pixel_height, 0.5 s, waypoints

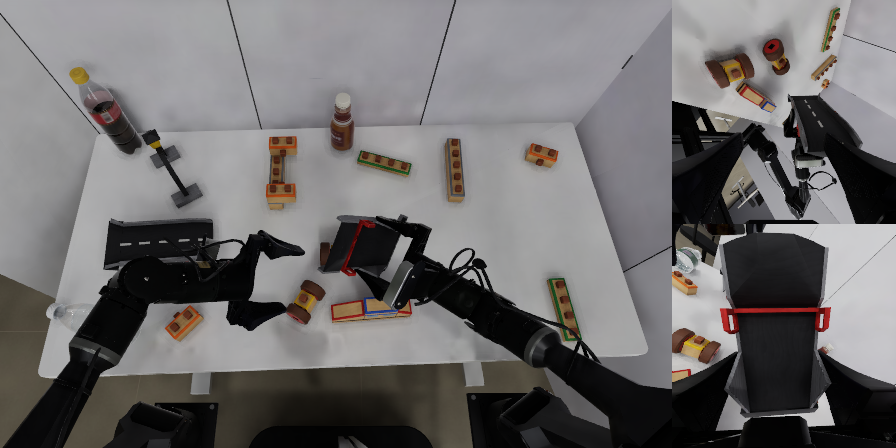R 63 669 278, -76 24 60, 37 -60 71, 92. L -81 639 208, 77 60 22, 31 -66 69, 99. Camera 852, 0 90 43, 100 0 0

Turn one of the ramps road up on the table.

R361280190496477517488 L304292238477505481501
